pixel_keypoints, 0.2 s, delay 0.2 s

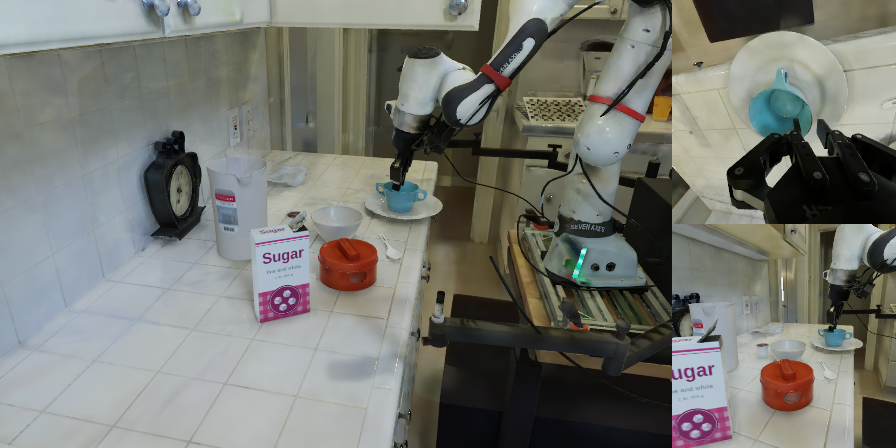R 162 -105 1307, -9 77 63, -41 55 -73, 28. Camera 523, 1 -92 -40

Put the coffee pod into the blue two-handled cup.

R530361462527417472517439439
